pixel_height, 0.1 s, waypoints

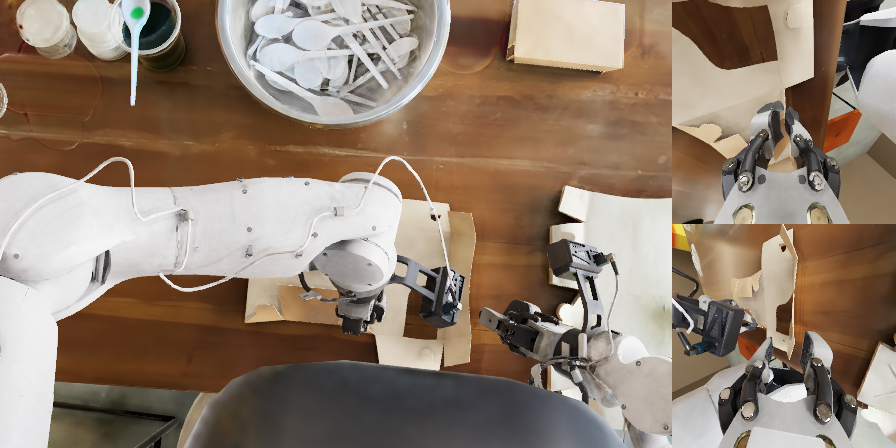R 202 968 34, -58 73 37, 77 64 -6, 39. L 32 1012 33, 4 93 -35, -24 -33 -91, 2. Camera 1047, 0 99 16, 100 0 0

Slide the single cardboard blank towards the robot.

R486314055501500499499 L360319036500499500498
